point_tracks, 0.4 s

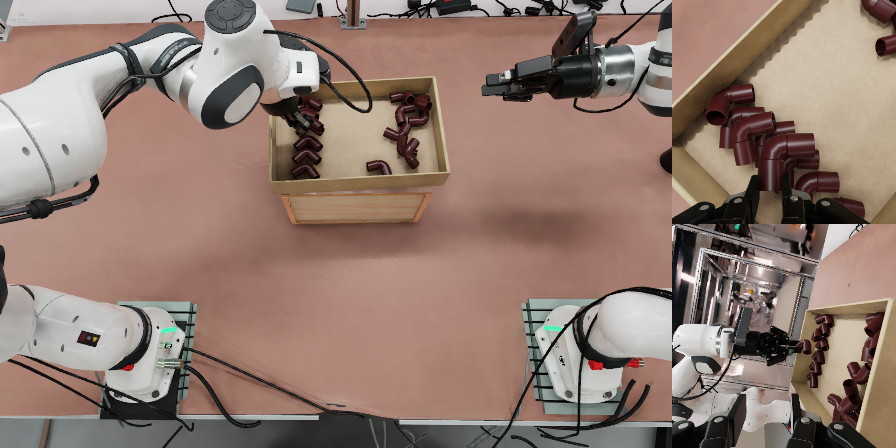R 292 -262 761, -99 5 16, 17 11 98, 41. L -87 -216 872, 16 18 97, 73 64 -24, 22. Camera 1047, -2 -32 -95
0: (558.4, 78.7, 0.741)
1: (493.6, 78.0, 0.731)
2: (487.0, 92.4, 0.791)
10: (279.6, 97.6, 0.756)
11: (302.8, 130.1, 0.867)
12: (288.9, 118.8, 0.877)

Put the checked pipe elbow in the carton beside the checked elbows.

0: (559.5, 80.0, 0.739)
1: (494.7, 79.6, 0.729)
2: (487.7, 93.8, 0.788)
10: (280.6, 105.3, 0.775)
11: (299.6, 133.2, 0.890)
12: (293.1, 127.8, 0.894)
